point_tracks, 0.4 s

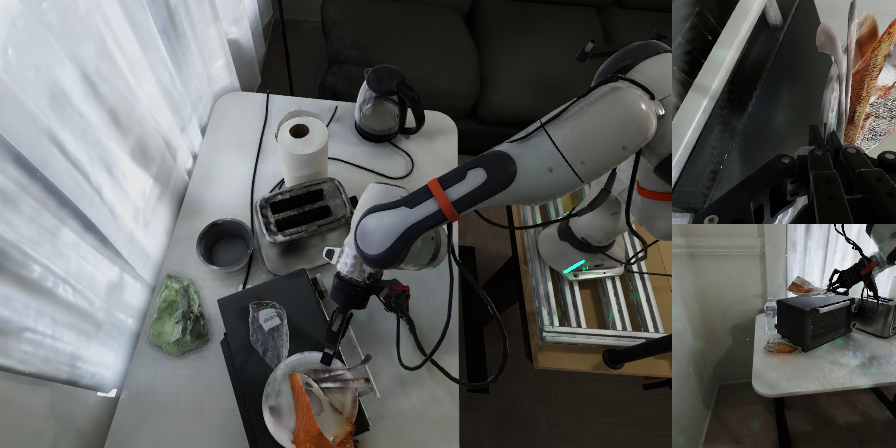R -16 254 818, -32 94 13, -20 6 -98, 6. Camera 1099, 1 -45 -89
0: (348.1, 299.5, 0.803)
1: (329.0, 354.9, 0.831)
2: (326.0, 359.8, 0.806)

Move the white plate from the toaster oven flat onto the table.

0: (363.7, 290.0, 0.794)
1: (343.5, 346.8, 0.819)
2: (341.6, 350.5, 0.799)
